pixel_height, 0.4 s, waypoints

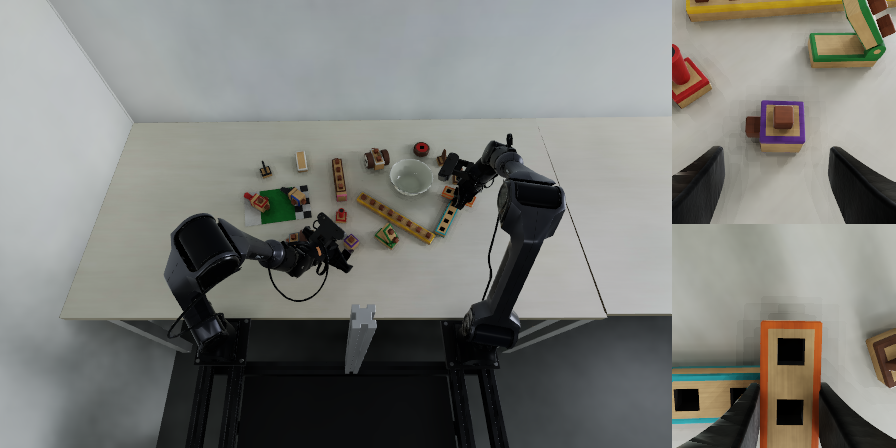R 367 899 594, -10 98 15, 50 -8 86, 31. L 8 880 419, 50 72 49, 70 0 -71, 62. Camera 934, 0 88 48, 100 0 0

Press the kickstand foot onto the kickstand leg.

R458200017494500516469 L340245053500499500501
